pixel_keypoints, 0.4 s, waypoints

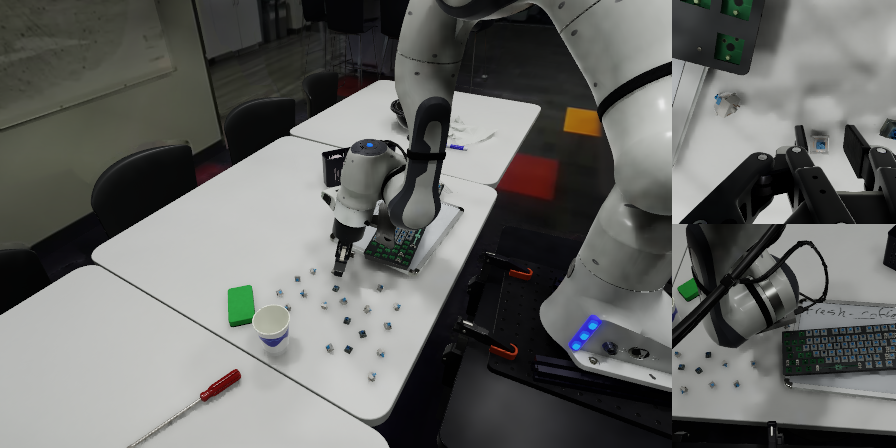R 9 109 956, -16 77 62, -16 60 -79, 34. Camera 689, -2 -80 -60

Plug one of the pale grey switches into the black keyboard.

R510513504504558498501575509
